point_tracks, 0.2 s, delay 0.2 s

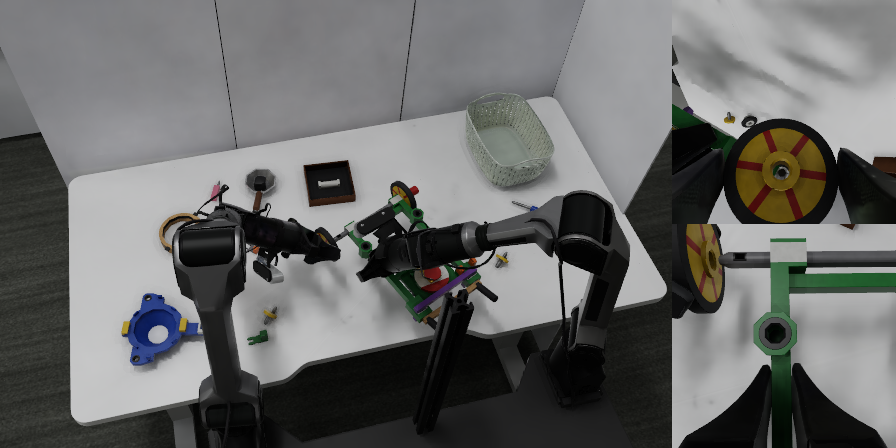R 79 69 1336, -31 13 94, 81 -49 33, 12. L -26 44 1357, 77 22 61, -53 -33 78, 73. Camera 1231, 0 -58 -81
0: (401.7, 254.4, 1.223)
1: (370.3, 264.0, 1.331)
2: (383.4, 255.5, 1.342)
10: (272.5, 233.8, 1.284)
11: (311.0, 238.4, 1.393)
12: (335.5, 255.1, 1.320)

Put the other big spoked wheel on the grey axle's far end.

0: (401.7, 254.3, 1.223)
1: (372.8, 262.3, 1.333)
2: (381.0, 257.0, 1.339)
10: (274.6, 233.0, 1.286)
11: (318.0, 241.2, 1.380)
12: (331.7, 250.7, 1.339)
